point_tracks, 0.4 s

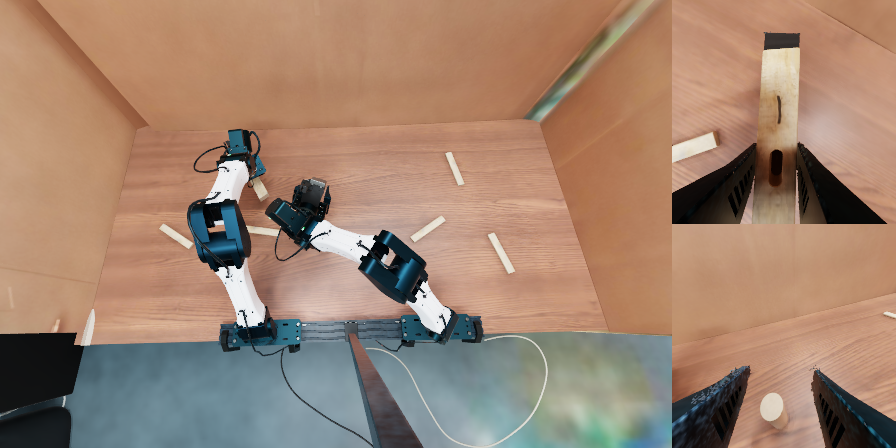R -58 -116 856, 26 -76 59, 95 31 -3, 58. L -299 -185 964, -22 -10 97, 87 -48 15, 35. Camera 917, -2 -33 -94
0: (304.5, 215.5, 0.785)
1: (305.4, 182.9, 0.857)
2: (329.2, 190.5, 0.855)
10: (247.2, 167.8, 0.848)
11: (257.4, 167.6, 0.968)
12: (243.1, 174.6, 0.960)

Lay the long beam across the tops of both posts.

0: (320.3, 213.5, 0.748)
1: (323.3, 180.7, 0.824)
2: (346.7, 191.6, 0.823)
10: (255.9, 170.2, 0.799)
11: (260.6, 170.0, 0.916)
12: (255.1, 172.6, 0.913)
